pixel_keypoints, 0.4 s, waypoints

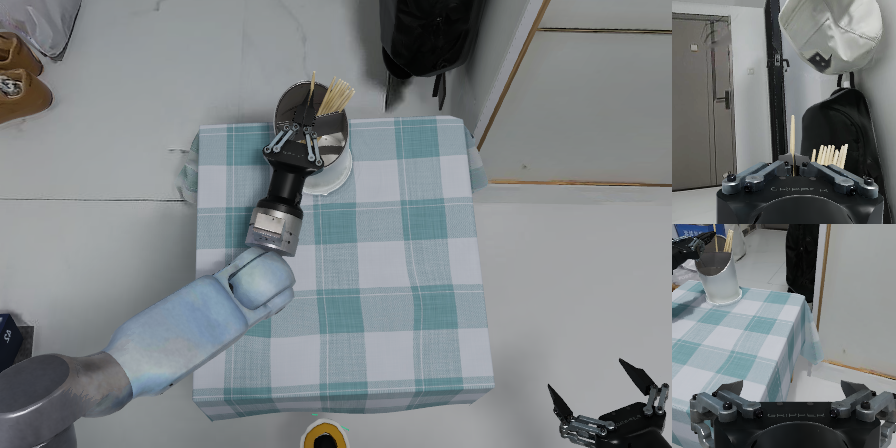R 331 198 947, -27 -51 81, 94 -30 12, 103. L -38 -195 1066, 24 -96 17, 97 24 1, 3. Camera 1129, 0 -35 -94

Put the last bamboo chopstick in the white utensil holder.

L452435516483329517458320517
